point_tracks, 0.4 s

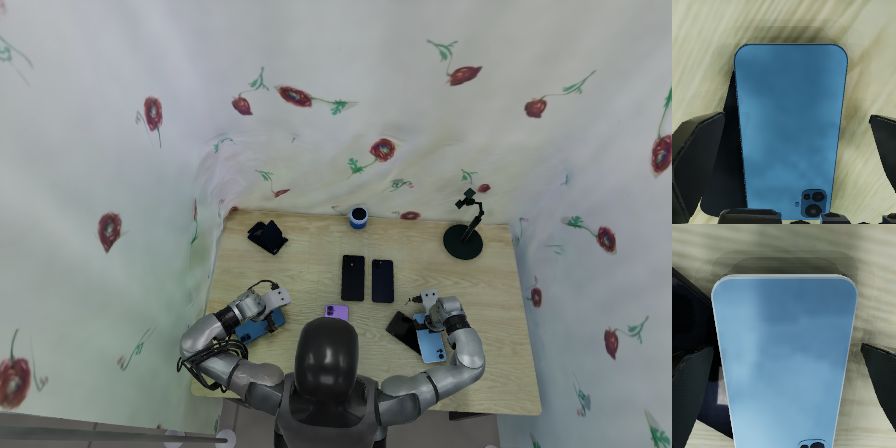R 275 305 1191, -1 41 91, 99 -9 6, 81. L -199 273 1172, 14 43 89, 46 77 -44, 81. Camera 1206, 1 -48 -87
0: (438.2, 318.2, 1.082)
1: (411.6, 328.1, 1.188)
2: (444.9, 324.3, 1.194)
10: (255.2, 306.9, 1.065)
11: (275.2, 332.2, 1.149)
12: (261.8, 302.3, 1.194)

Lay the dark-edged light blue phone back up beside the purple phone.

0: (438.2, 318.2, 1.082)
1: (411.5, 328.1, 1.188)
2: (444.9, 324.3, 1.194)
10: (254.7, 306.7, 1.064)
11: (274.8, 331.8, 1.149)
12: (261.1, 301.7, 1.194)
